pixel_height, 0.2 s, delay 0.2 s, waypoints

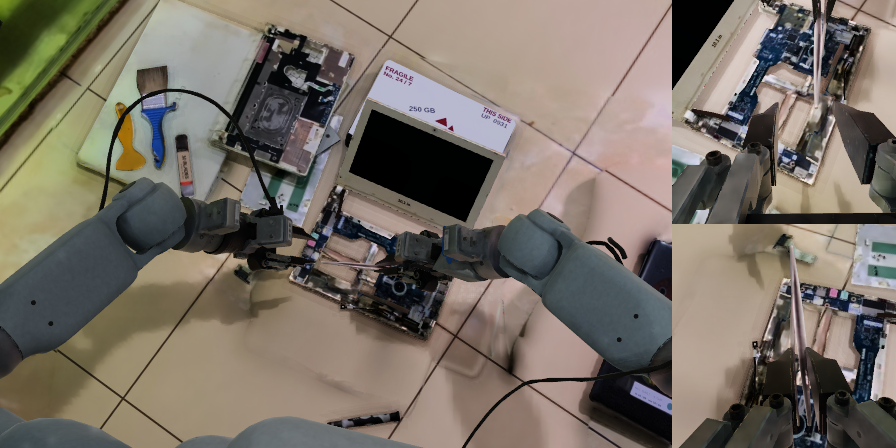R 70 1338 288, -67 74 7, 10 0 99, 10. L -42 1305 309, 71 71 1, 1 1 -100, 35. Camera 1467, 0 97 26, 100 0 0

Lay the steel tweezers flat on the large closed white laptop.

R378267125500499499490 L317256160500506500500
